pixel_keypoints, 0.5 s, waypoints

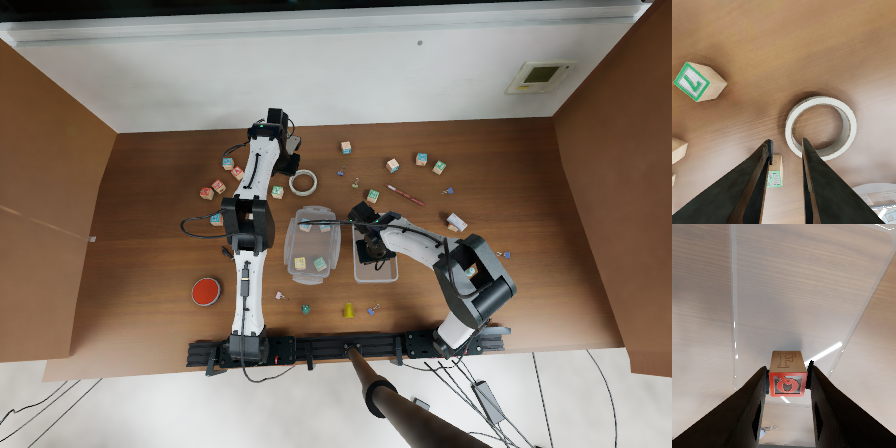R 112 98 916, -1 36 93, 98 -17 7, 35. L -154 -172 988, 5 20 98, 96 26 -10, 27. Camera 918, 0 -36 -93

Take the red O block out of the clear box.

R544519439531540448543537447 L445399500459423500447420499
